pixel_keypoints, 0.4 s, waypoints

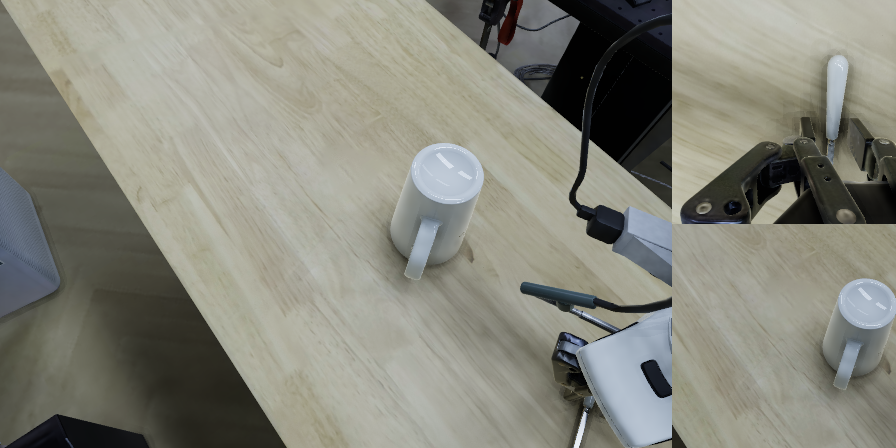R 247 168 496, 0 45 90, 88 42 -21, 31. Camera 535, 0 -45 -89

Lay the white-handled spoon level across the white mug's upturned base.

R824726503745754495765768508
